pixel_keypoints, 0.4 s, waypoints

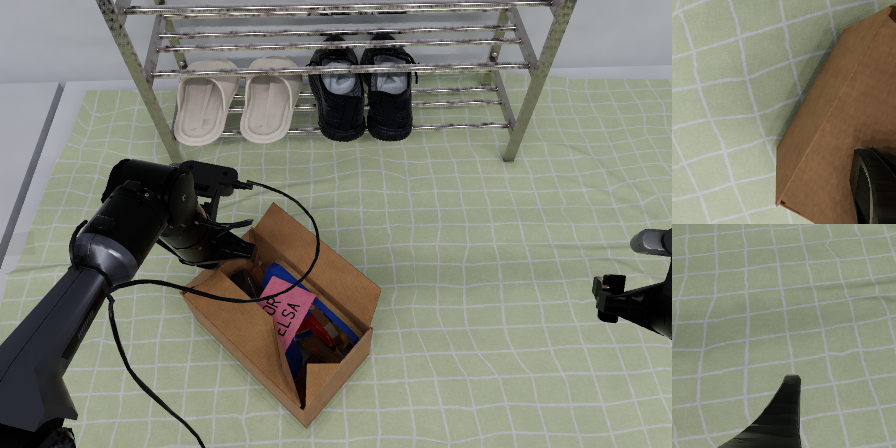R 366 78 624, 7 -14 99, 100 8 -6, 80. L -168 48 707, 4 37 93, 97 19 -12, 0. Camera 777, 0 -54 -84

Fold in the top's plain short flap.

R856642501758590500838599501 L372540539403584532389578533
